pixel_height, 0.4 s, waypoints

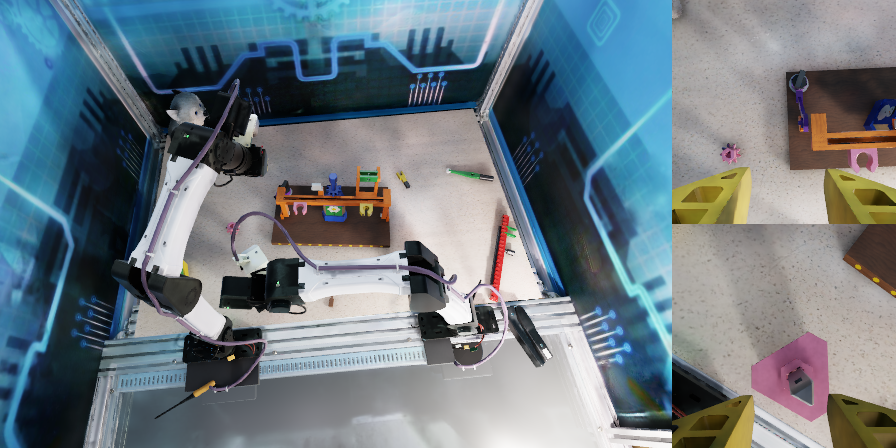R -180 816 269, -30 86 41, 80 -1 60, 34. L -211 671 509, 4 87 49, 100 0 -8, 34. Camera 982, -2 89 47, 100 2 0

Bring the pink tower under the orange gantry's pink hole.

R268283152500500499499 L250165311500500500501
